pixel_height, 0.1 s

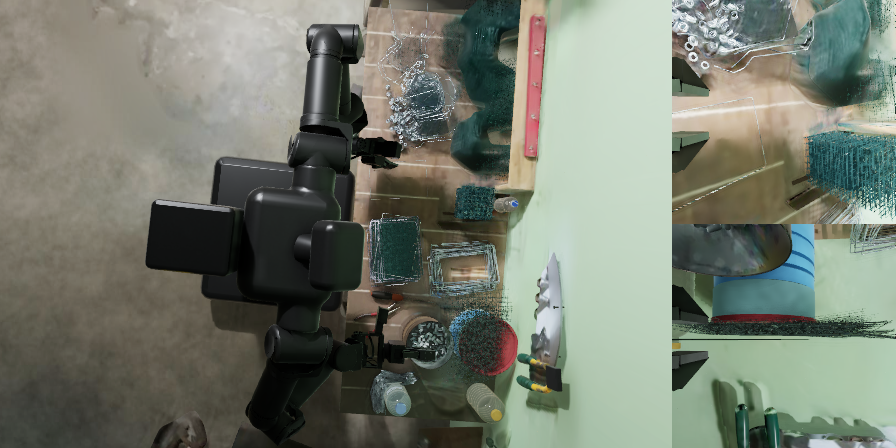R 293 1872 -372, 100 1 -7, 1 -100 0, 23. L 200 1982 209, 66 74 -12, -18 -1 -98, 30. Camera 2085, 1 100 0, 100 -1 0

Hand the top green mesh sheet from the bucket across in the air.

R431354214500500500477 L394158103500500500501
